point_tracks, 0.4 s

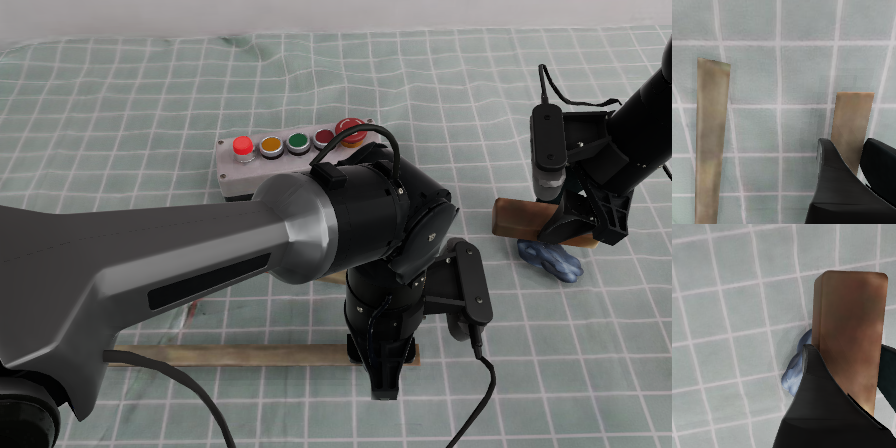R 217 -7 557, -30 54 79, 18 -78 60, 38. L 40 117 510, 2 61 79, -1 79 -61, 21. Camera 517, -3 -60 -80
0: (637.7, 138.2, 0.462)
1: (552.2, 239.4, 0.539)
2: (549.3, 195.2, 0.574)
10: (385.3, 281.8, 0.415)
11: (379.7, 371.4, 0.498)
12: (377.9, 329.7, 0.523)

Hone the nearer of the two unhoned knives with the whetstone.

0: (637.7, 138.2, 0.462)
1: (552.0, 236.9, 0.541)
2: (549.5, 197.4, 0.572)
10: (382.7, 315.1, 0.417)
11: (374.4, 387.7, 0.506)
12: (377.4, 367.3, 0.518)
